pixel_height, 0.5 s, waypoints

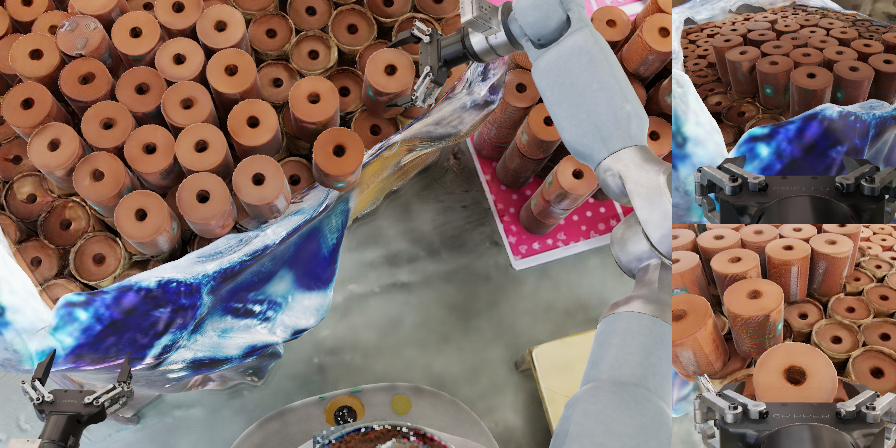R 83 1133 560, -72 70 1, 2 0 100, 104. L -348 1071 103, 2 59 81, 100 1 -4, 104. Camera 1631, 0 97 26, 100 0 0

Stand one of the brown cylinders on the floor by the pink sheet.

R385077500501500500435
